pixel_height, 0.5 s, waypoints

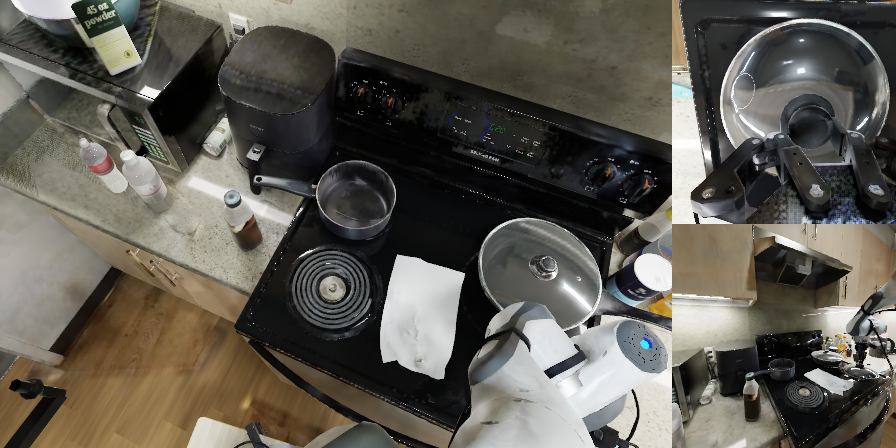R 384 902 111, -2 100 -2, -92 -1 38, 43. Camera 979, 0 89 46, 100 0 0

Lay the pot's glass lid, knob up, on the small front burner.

R530384060502500497459
